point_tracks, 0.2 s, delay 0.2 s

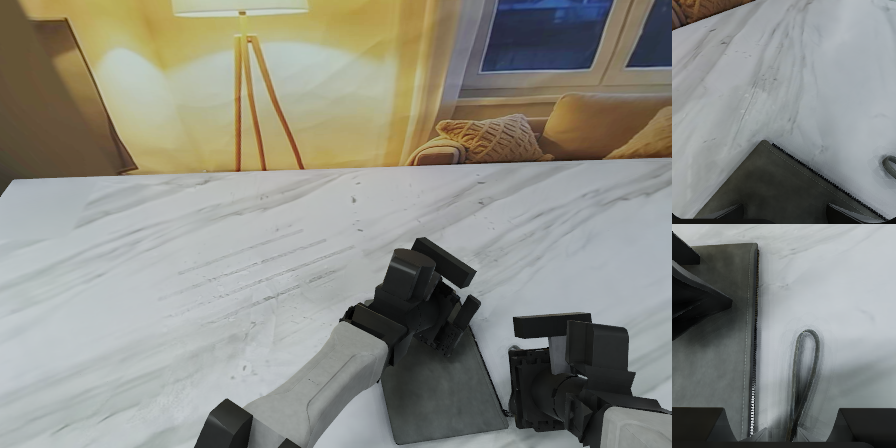R 272 269 691, -9 12 99, 99 -5 9, 26. L 169 160 790, 63 -4 77, 68 50 -53, 74. Camera 696, -2 -71 -70
0: (570.0, 434.6, 0.573)
1: (507.5, 409.8, 0.689)
2: (537.6, 407.0, 0.694)
10: (399.4, 336.2, 0.697)
11: (460.8, 338.0, 0.765)
12: (416.0, 303.6, 0.815)

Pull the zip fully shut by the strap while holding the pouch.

0: (578.4, 431.1, 0.554)
1: (512.9, 405.9, 0.670)
2: (543.7, 403.0, 0.674)
10: (398.3, 331.3, 0.683)
11: (461.2, 332.9, 0.750)
12: (415.4, 298.0, 0.800)
